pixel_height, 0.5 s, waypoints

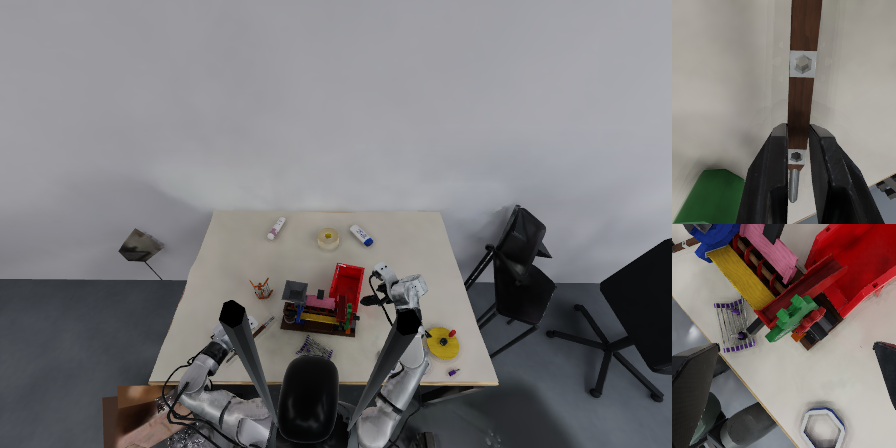R 118 798 390, -59 78 21, 68 35 64, 82. L -328 1023 308, 2 100 4, 75 1 -66, 12. Camera 1061, 1 76 65, 100 -1 0

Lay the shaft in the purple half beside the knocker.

R372297262500500500500 L240346040500500502488
